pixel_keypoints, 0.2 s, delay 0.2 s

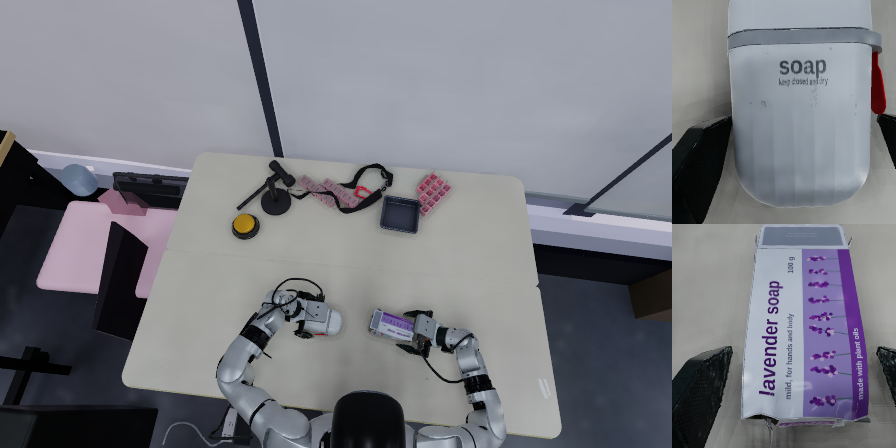R 185 289 1068, -79 2 62, 31 -86 42, 82. L -59 266 1081, 48 46 75, -19 88 -43, 82. Camera 1116, 0 -42 -91

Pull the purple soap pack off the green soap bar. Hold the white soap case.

R608669501562686501571632501 L454622499475669500482615499
